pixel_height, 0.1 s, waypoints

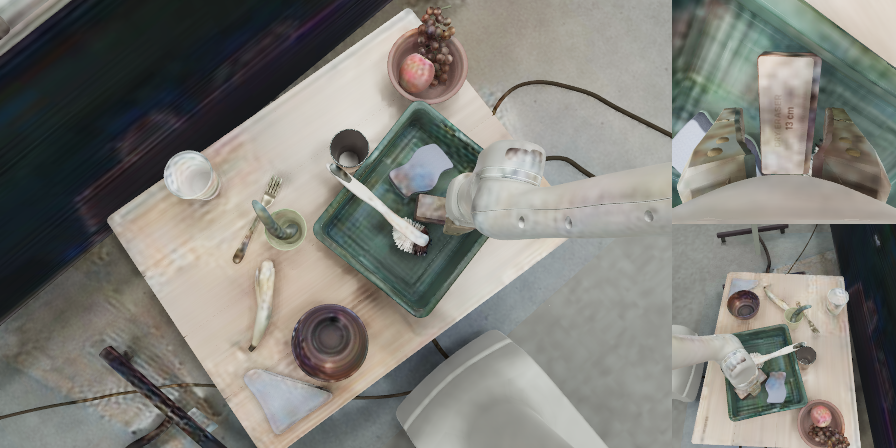R 221 836 103, 0 100 0, -13 0 -99, 69. Camera 888, -1 100 9, 100 1 0

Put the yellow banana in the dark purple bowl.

R457208065500496499501
